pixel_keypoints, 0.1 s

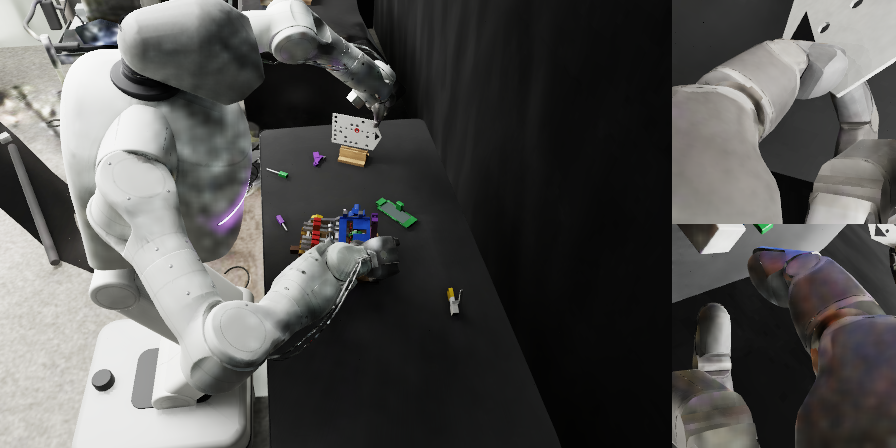R 95 58 1182, 1 5 100, -100 -9 1, 21, tips -44 -80 196, -42 -107 196, -24 -78 97, -5 -82 91, 16 -87 80. L 124 -308 1548, -26 65 72, 26 -67 70, 0, tips -38 90 188, -39 96 188, -25 77 99, -5 79 94, 14 83 85. Camera 1058, 0 -69 -73

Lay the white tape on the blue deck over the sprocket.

R543536500550538500530535500t500499500i500501500l500500500 L552305500t500500500i500501500
